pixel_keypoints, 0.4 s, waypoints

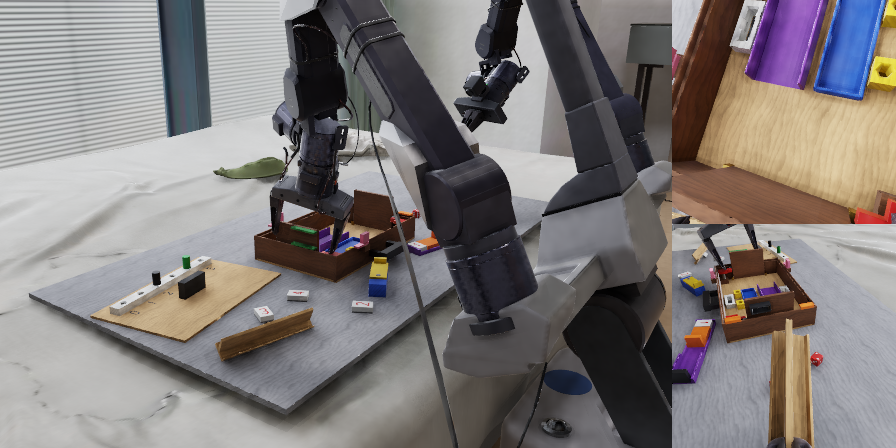R 264 -185 1384, -60 78 -20, -59 -26 77, 3. L -47 20 1049, -15 82 56, 93 31 -21, 94. Camera 436, 0 -95 -32

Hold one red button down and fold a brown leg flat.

R654309500626372502620369498 L483437503506548504439512504
